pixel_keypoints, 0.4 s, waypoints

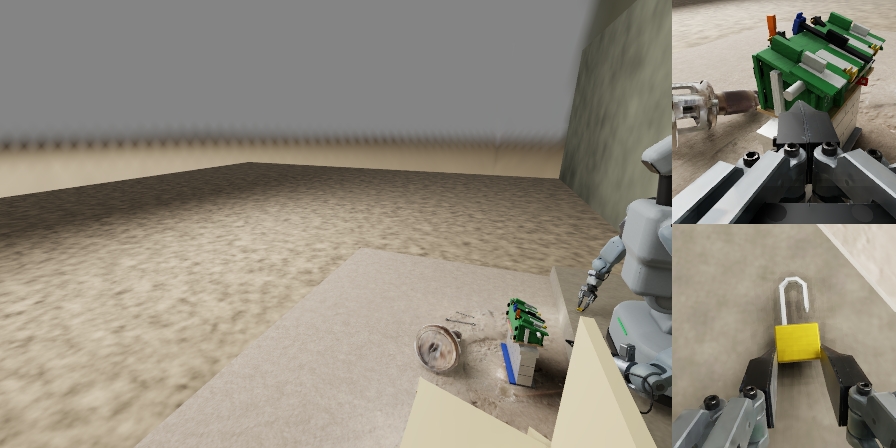R 1535 528 2114, -43 90 1, -48 -24 85, 29. L 983 497 1434, -29 -11 95, 96 -2 29, 0. Camera 1219, 0 -96 -28

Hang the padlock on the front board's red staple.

R748591485742618489738616478 L758694500
